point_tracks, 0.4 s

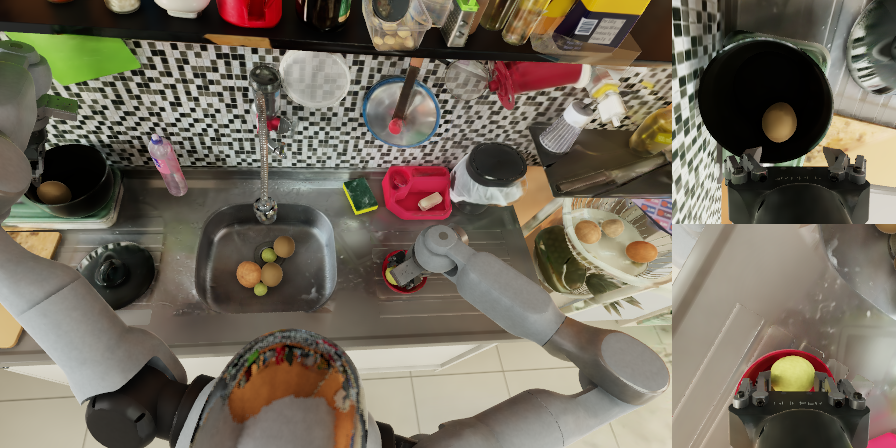R 161 143 1056, -18 30 94, -53 -83 17, 49. L -716 -126 924, -43 51 74, 24 86 -46, 78. Camera 1113, 11 -49 -87
0: (409.7, 267.1, 0.944)
1: (401.3, 286.4, 1.050)
2: (387.3, 265.1, 1.062)
10: (32.5, 138.3, 0.835)
11: (37.8, 188.5, 0.902)
12: (42.6, 156.2, 0.946)

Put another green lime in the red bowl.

0: (409.9, 267.6, 0.945)
1: (397.4, 280.6, 1.055)
2: (391.7, 271.9, 1.059)
10: (32.5, 138.2, 0.835)
11: (37.8, 188.6, 0.901)
12: (42.6, 156.1, 0.947)
